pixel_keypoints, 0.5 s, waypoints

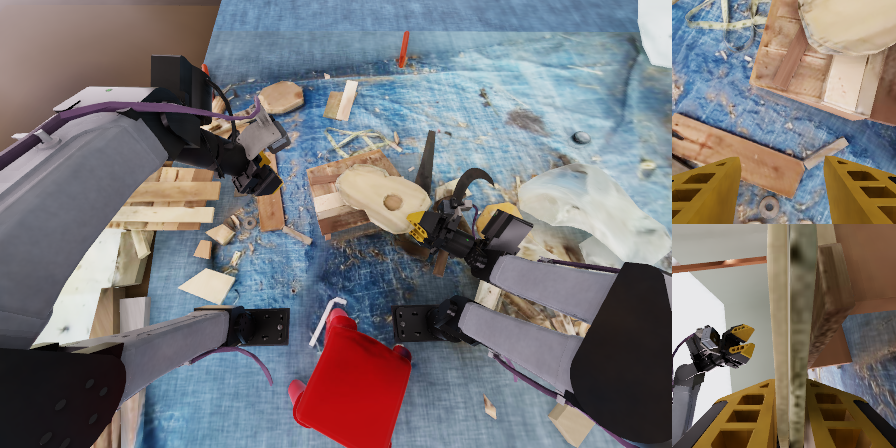R 179 -10 497, -83 -47 29, 5 47 88, 11. L -138 -113 447, 44 1 90, 55 79 -28, 50. Camera 596, 1 -34 -94

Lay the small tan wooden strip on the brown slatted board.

R621527506572486478568500518 L384397500445442498428403502
